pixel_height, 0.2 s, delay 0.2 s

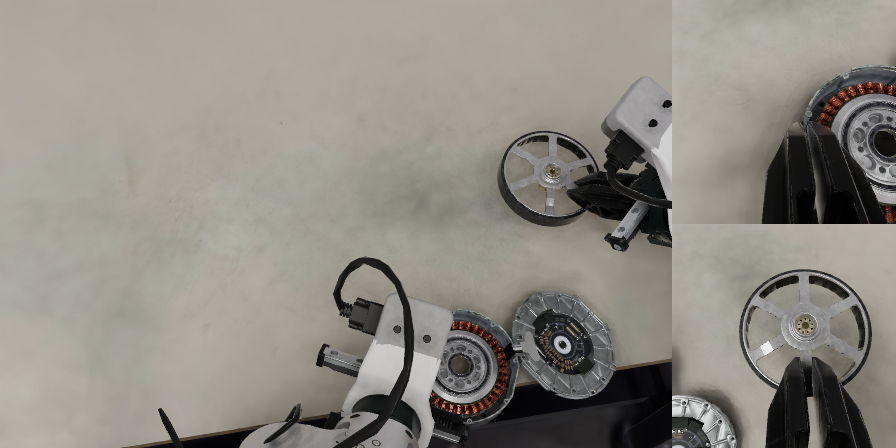R 207 620 325, -61 63 47, 62 2 78, 7. L 59 655 202, 24 64 73, 95 1 -32, 3. Camera 692, 0 90 43, 100 0 0

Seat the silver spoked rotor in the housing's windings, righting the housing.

R583190072500500500493 L413349034499500500519
